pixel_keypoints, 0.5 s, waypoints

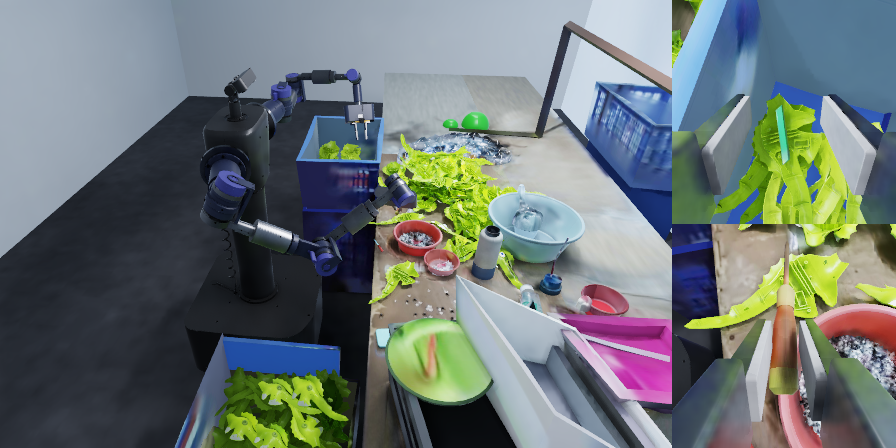R 259 -66 1836, 20 28 94, 95 17 -25, 16. L 136 -461 2358, 10 99 8, -98 11 -16, 41. Camera 1135, 0 -83 -56

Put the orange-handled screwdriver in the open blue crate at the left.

R548447522548460520552461522 L523337501521372501530371500
